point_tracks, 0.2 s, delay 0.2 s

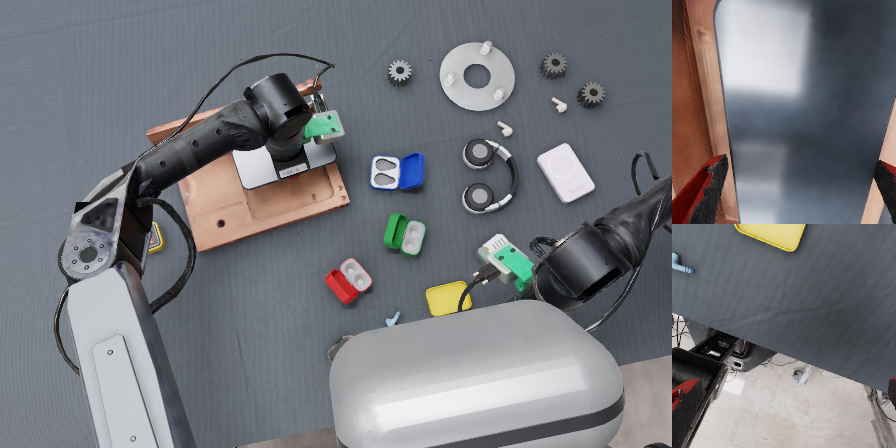R 261 136 856, -1 39 92, 84 -50 22, 98. L -83 -113 982, -4 13 99, 32 94 -11, 75. Camera 1024, 0 -25 -97
0: (550.3, 297.2, 0.746)
1: (488.6, 343.6, 0.843)
2: (553.2, 298.4, 0.869)
10: (280.6, 133.1, 0.863)
11: (293.6, 181.6, 0.977)
12: (275.1, 126.7, 0.988)

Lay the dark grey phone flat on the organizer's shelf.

10: (281.4, 135.4, 0.877)
11: (290.1, 171.3, 0.993)
12: (279.5, 140.4, 0.999)
